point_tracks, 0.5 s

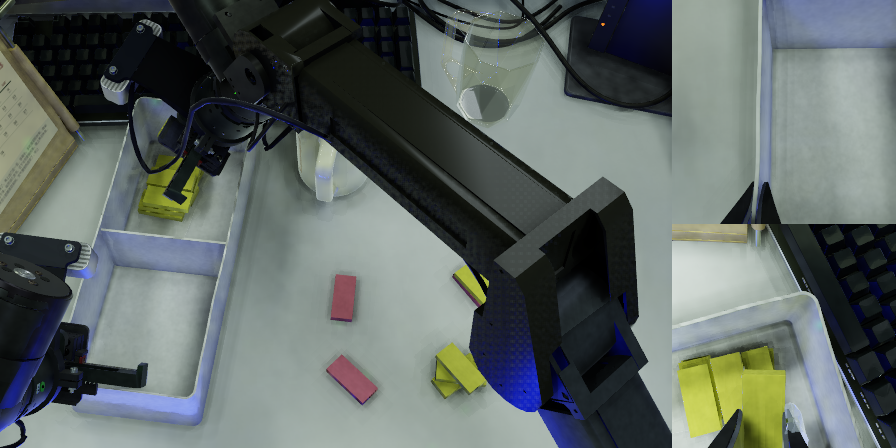R -138 -82 780, -48 17 86, 40 -83 39, 19. L -224 101 687, 4 -6 100, 99 13 -3, 2. Camera 711, 4 -51 -86
0: (237.5, 99.5, 0.676)
1: (179.6, 154.0, 0.772)
2: (198.8, 121.2, 0.787)
10: (2.8, 381.6, 0.567)
11: (79.5, 347.7, 0.687)
12: (53.4, 344.0, 0.687)

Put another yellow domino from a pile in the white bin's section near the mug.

0: (232.6, 109.7, 0.693)
1: (175.7, 155.2, 0.789)
2: (188.1, 132.2, 0.800)
10: (2.7, 381.8, 0.567)
11: (78.3, 347.7, 0.687)
12: (54.3, 344.4, 0.687)
